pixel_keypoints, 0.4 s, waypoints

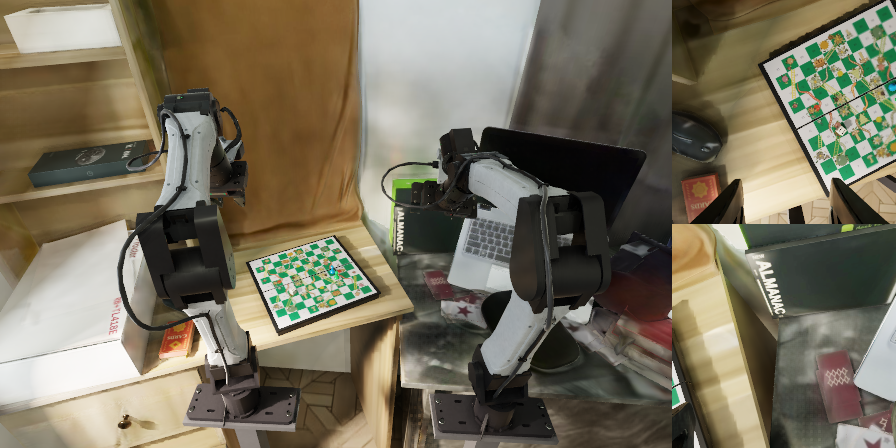R 231 -36 920, -7 24 97, 99 10 5, 97. L -217 -48 816, 5 51 86, 100 -2 -4, 43. Camera 714, -3 -82 -57

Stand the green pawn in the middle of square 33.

R630436497585459500638472493 L378411500412465500380466500
